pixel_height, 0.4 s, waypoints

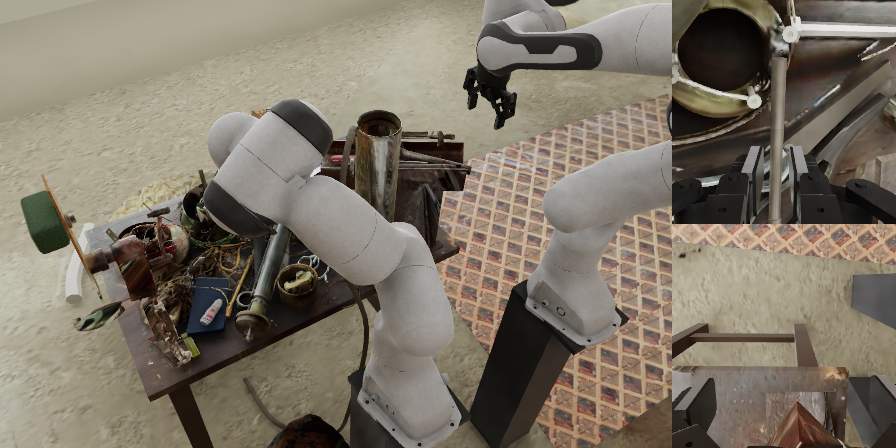R 343 840 1135, 2 100 2, 52 1 -85, 85. L -49 1098 1005, 38 92 0, 80 -33 50, 16. Camera 1150, -1 73 68, 100 1 0

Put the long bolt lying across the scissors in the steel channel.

L322234038500501500499
